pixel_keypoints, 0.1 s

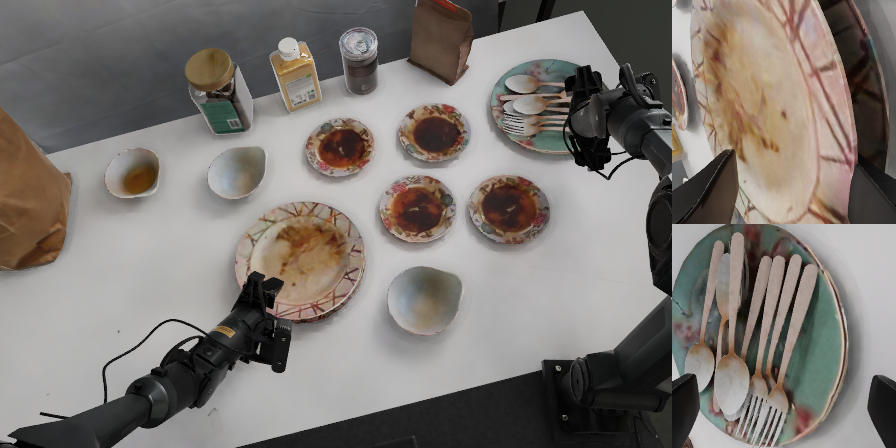R 415 -174 846, 22 -13 97, 17 98 9, 94. L -104 124 829, 39 -36 85, -18 88 45, 50. Camera 838, -12 -42 -90

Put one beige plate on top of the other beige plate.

R767399510743309468741409521 L397673485431653492438595500
